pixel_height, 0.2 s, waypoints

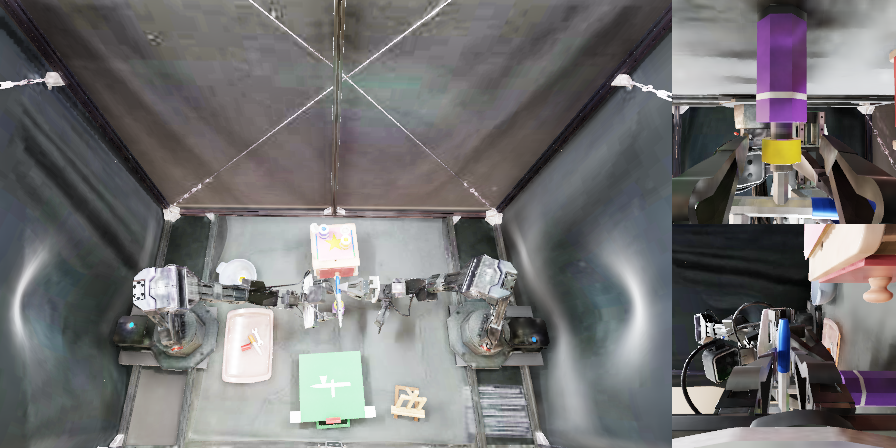R 39 1106 319, -100 -1 -4, -1 100 1, 13. L 31 1148 281, 90 43 3, -3 0 100, 54. Camera 1248, 2 90 43, 100 -2 0

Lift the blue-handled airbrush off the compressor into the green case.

R341289142500500500487 L338304100500500500460
